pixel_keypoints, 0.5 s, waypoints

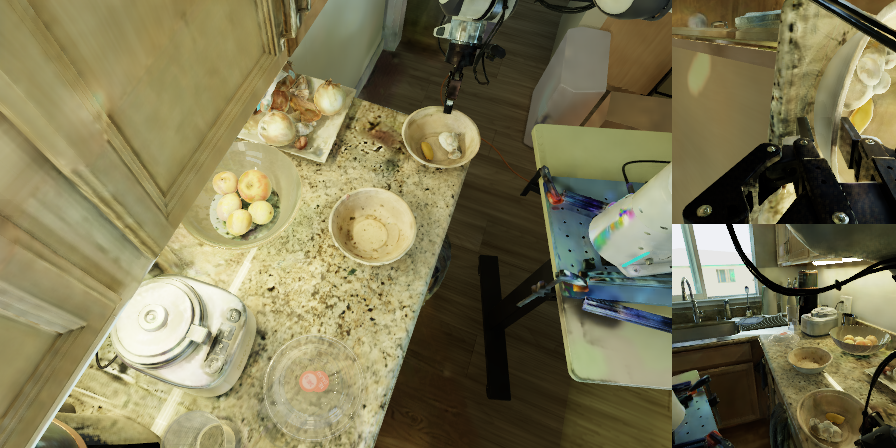R 307 -318 1182, -13 90 42, -20 40 -90, 25. Camera 961, 0 -46 -89

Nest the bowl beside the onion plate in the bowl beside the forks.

R621270505609335509609340503
